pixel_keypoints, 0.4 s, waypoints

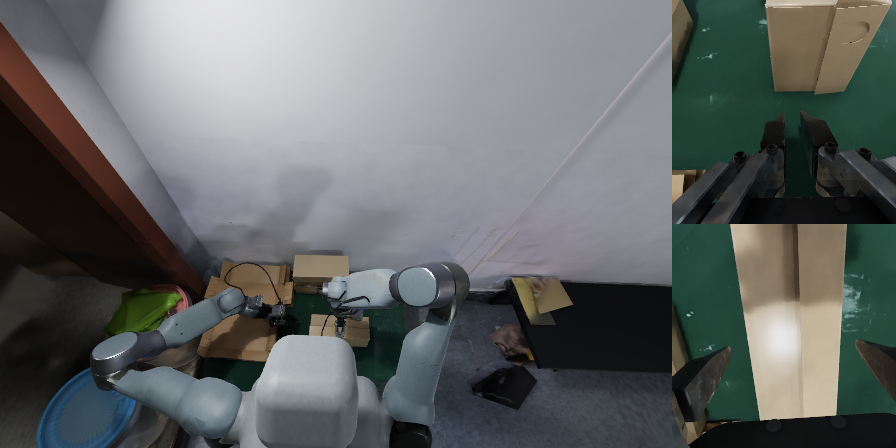R 17 398 1077, -1 63 78, -5 78 -63, 100. L -173 419 1153, 75 44 50, -3 77 -63, 13. Camera 1224, 2 -63 -77

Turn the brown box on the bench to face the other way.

R504637525504629525502679518 L436634500459653496460638503
